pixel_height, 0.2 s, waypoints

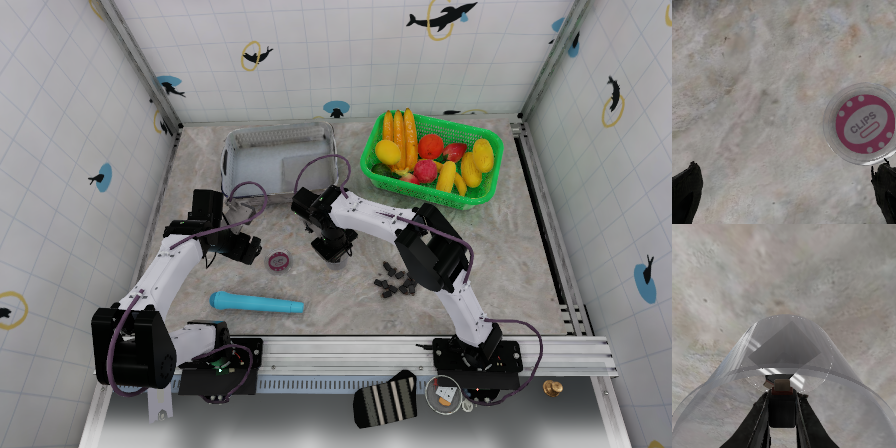R -48 925 423, 1 100 -1, 75 0 66, 14. L -286 873 436, 17 91 36, 91 0 -42, 92. Camera 971, -5 87 49, 100 5 0

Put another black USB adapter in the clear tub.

R336255045499501500486 L242243099500500500501
